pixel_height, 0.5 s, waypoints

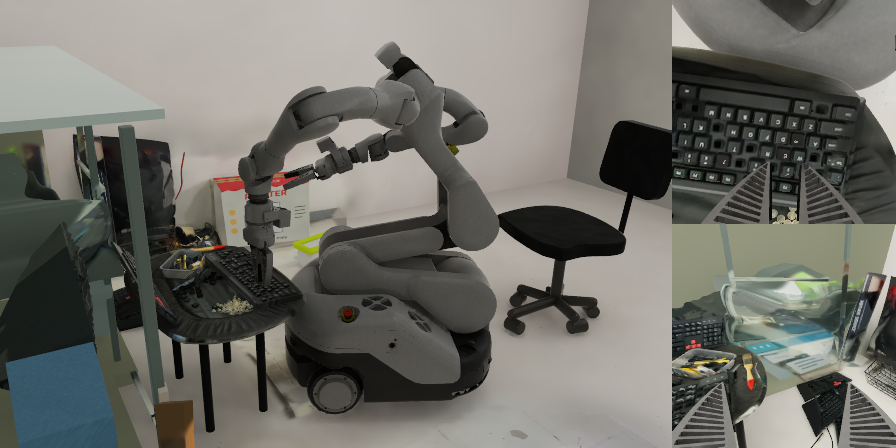R -173 624 2149, -93 36 -4, -5 -2 100, 119. L -213 785 1687, 0 100 0, 62 0 -78, 27. Base. Camera 837, 0 34 94, 100 0 0

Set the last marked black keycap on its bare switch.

R287181213 L241284054501426500501 B500500500
